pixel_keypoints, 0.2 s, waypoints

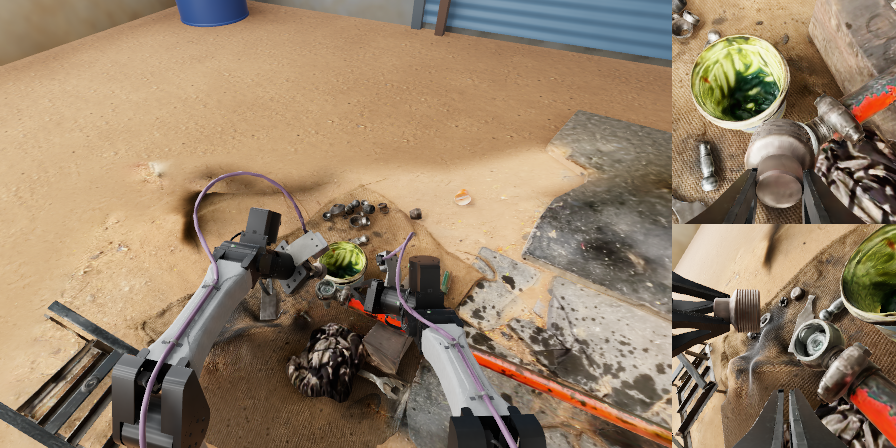R 46 146 779, -72 -9 69, 67 19 72, 3. L -58 107 800, 55 21 81, 54 65 -53, 22. Camera 925, -2 -69 -73

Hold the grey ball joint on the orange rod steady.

R577649494536614519548611517 L465553540485586547480577532
